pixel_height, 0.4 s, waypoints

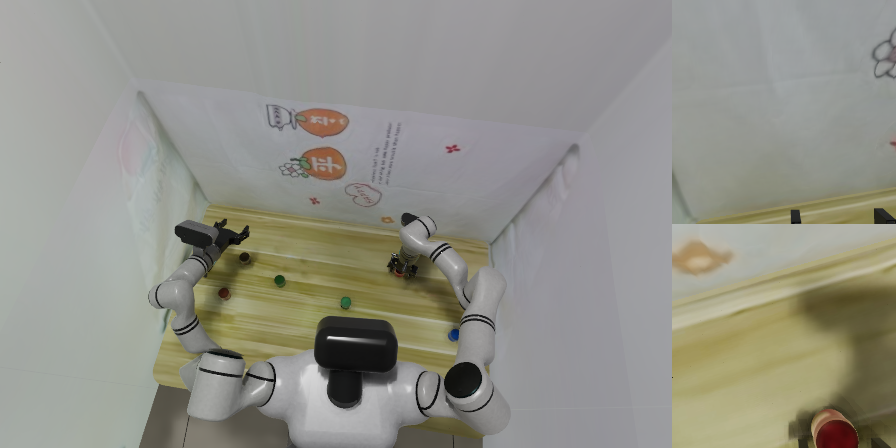R 214 1240 419, 0 100 0, 92 0 -40, 56. L -293 1042 487, 23 57 79, 95 2 -30, 64. Camera 1280, 0 90 43, 100 0 0

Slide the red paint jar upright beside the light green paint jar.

R401269029500499501483
